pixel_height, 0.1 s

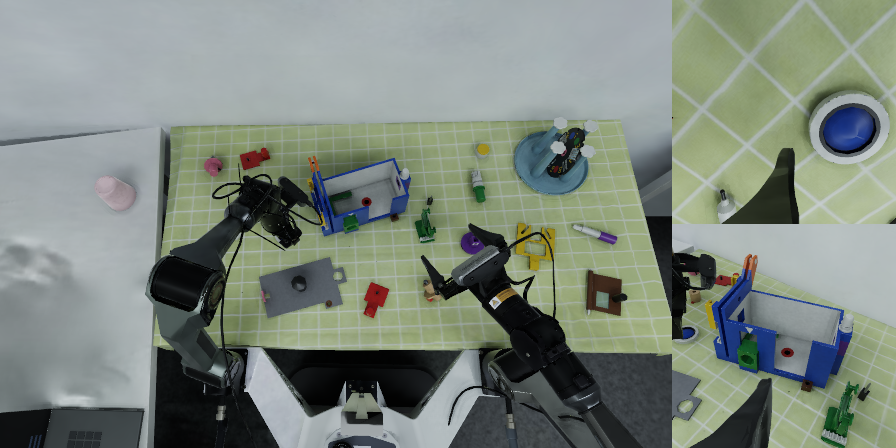R 172 763 219, -46 40 80, 85 -8 53, 100. L -189 955 320, 0 100 -1, 73 0 -69, 73. Camera 999, -5 94 33, 100 6 0

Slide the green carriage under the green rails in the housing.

R451246236 L282232032500500499501
